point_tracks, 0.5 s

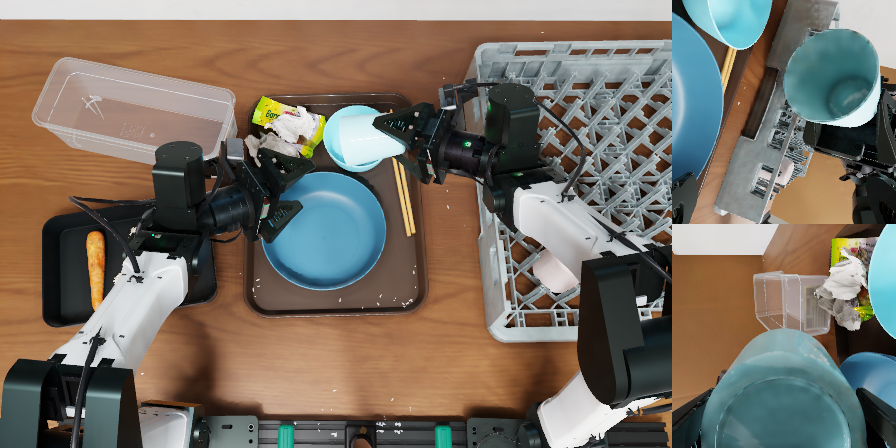R 74 -126 815, -87 -26 42, 29 42 86, 66. L -51 -53 794, 81 -30 51, 25 -62 -75, 81. Camera 907, -1 -33 -94
0: (467.6, 153.6, 0.764)
1: (380.7, 119.6, 0.778)
2: (393.4, 152.4, 0.852)
10: (222.5, 210.6, 0.732)
11: (307.3, 161.4, 0.756)
12: (293.1, 209.2, 0.831)

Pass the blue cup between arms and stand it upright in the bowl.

0: (476.3, 175.8, 0.756)
1: (393.2, 140.0, 0.769)
2: (390.9, 163.1, 0.804)
10: (233.1, 194.9, 0.746)
11: (316.8, 141.0, 0.731)
12: (319.2, 198.8, 0.816)
